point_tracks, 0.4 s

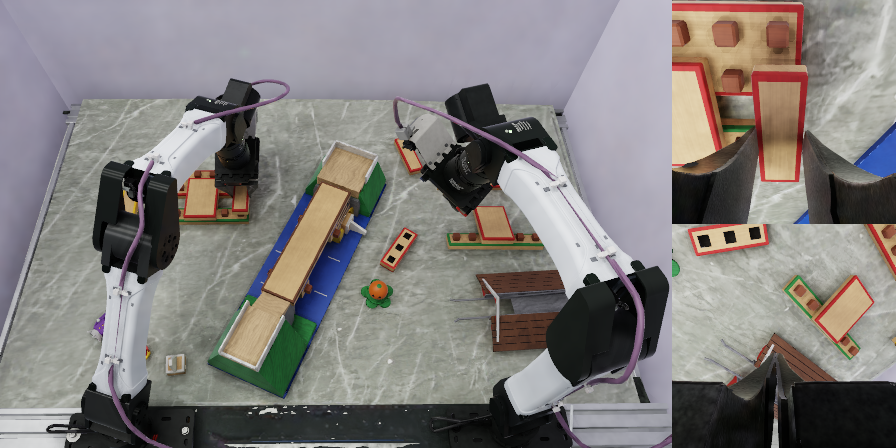R 199 -33 934, -17 17 97, 66 -71 25, 0. L -191 -69 1121, -2 27 96, 100 -1 2, 31. Camera 974, 3 -52 -85
0: (486.0, 187.3, 0.818)
1: (451.2, 208.4, 0.932)
2: (458.5, 200.1, 0.937)
10: (231.4, 167.8, 1.005)
11: (253.9, 189.6, 1.121)
12: (228.3, 189.8, 1.120)

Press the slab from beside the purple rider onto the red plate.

0: (486.0, 187.2, 0.818)
1: (451.3, 208.3, 0.932)
2: (458.5, 199.9, 0.937)
10: (230.7, 169.1, 1.007)
11: (245.4, 191.4, 1.123)
12: (235.4, 191.4, 1.122)
